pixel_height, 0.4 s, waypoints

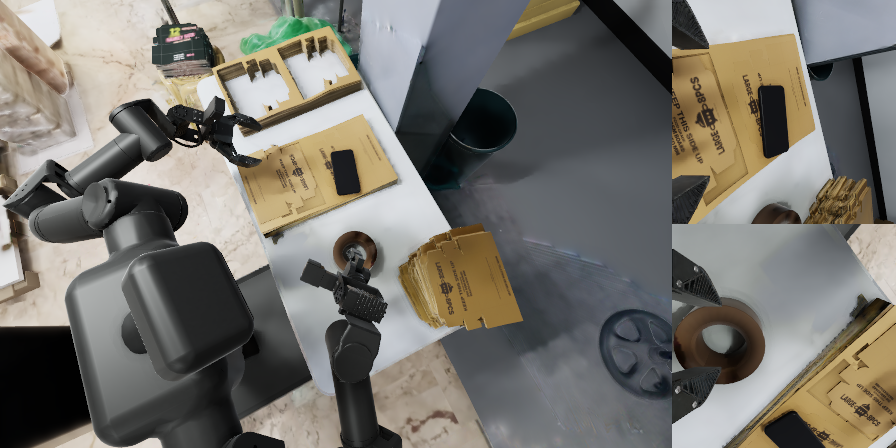R 29 858 156, -9 88 46, 42 -38 82, 59. L -211 833 501, 81 58 4, 5 0 -100, 108. Camera 1030, 0 96 30, 100 0 0

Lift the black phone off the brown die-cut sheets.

R346257250520466458494
